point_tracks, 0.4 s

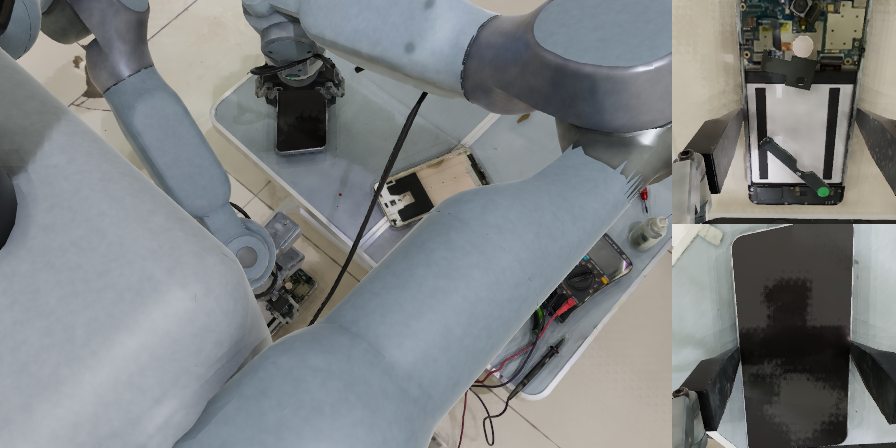R -49 -172 971, 0 20 98, 100 -1 0, 73. L -107 132 1131, 5 32 95, 76 60 -25, 72. Camera 1126, 0 -37 -93
0: (297.7, 68.6, 0.853)
1: (269.8, 104.2, 0.970)
2: (334.4, 104.0, 0.971)
10: (260.8, 286.1, 1.018)
11: (292.5, 320.2, 1.120)
12: (252.1, 285.8, 1.143)

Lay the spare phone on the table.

0: (297.7, 72.5, 0.863)
1: (275.0, 107.0, 0.981)
2: (329.1, 106.7, 0.981)
10: (261.4, 288.2, 1.028)
11: (289.4, 319.3, 1.132)
12: (255.4, 290.2, 1.151)
